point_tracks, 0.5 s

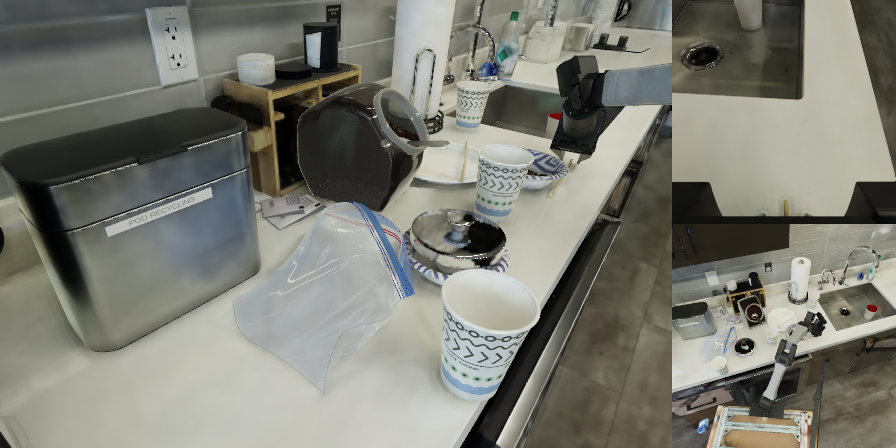R 523 -146 946, 46 16 87, 81 31 -49, 30. Camera 384, 1 -85 -53
0: (571.6, 140.8, 0.841)
1: (558.5, 156.1, 0.958)
2: (582.9, 161.3, 0.933)

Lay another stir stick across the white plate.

0: (571.4, 142.5, 0.843)
1: (565.3, 159.4, 0.952)
2: (575.3, 161.6, 0.942)
